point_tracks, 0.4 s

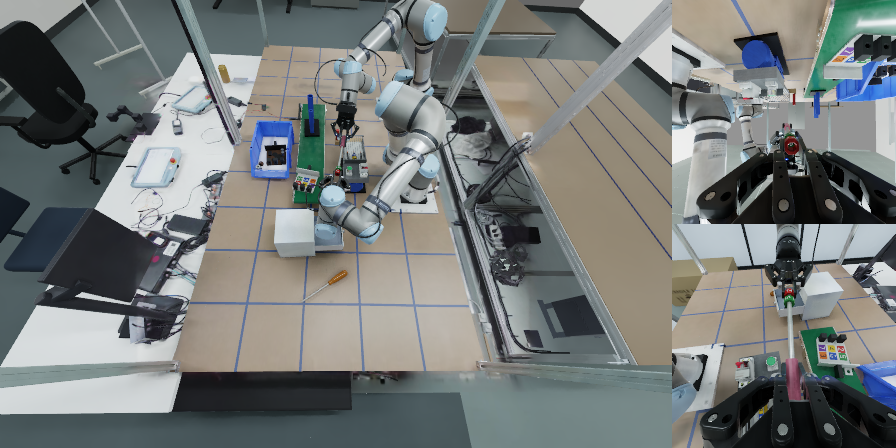R 32 -376 1090, -13 92 38, -99 -15 3, 20. L 5 -213 997, 13 -78 62, -99 -14 3, 24. Camera 1032, 5 -49 -87
0: (346.4, 116.0, 1.044)
1: (347.0, 144.5, 1.089)
2: (338.5, 143.3, 1.090)
10: (333.3, 193.9, 0.923)
11: (332.2, 173.8, 0.998)
12: (342.3, 175.2, 0.996)

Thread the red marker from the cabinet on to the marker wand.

0: (346.4, 116.0, 1.044)
1: (344.9, 144.2, 1.089)
2: (340.6, 143.6, 1.090)
10: (333.8, 190.4, 0.931)
11: (335.3, 171.2, 1.005)
12: (339.9, 171.8, 1.005)
